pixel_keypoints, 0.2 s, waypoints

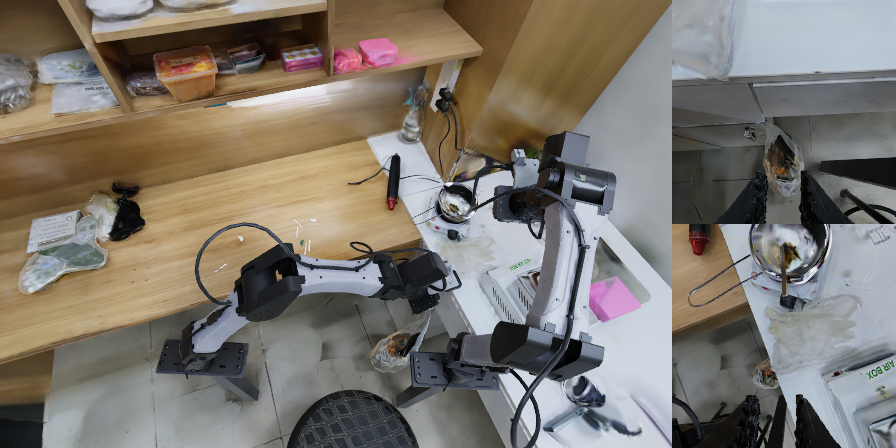R 355 -30 742, -2 10 100, 100 8 1, 20. L 247 182 888, 60 29 75, 26 81 -52, 19. Camera 917, 3 -55 -84

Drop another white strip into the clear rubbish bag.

R696466500655480500671481500 L575594500597613502593596498
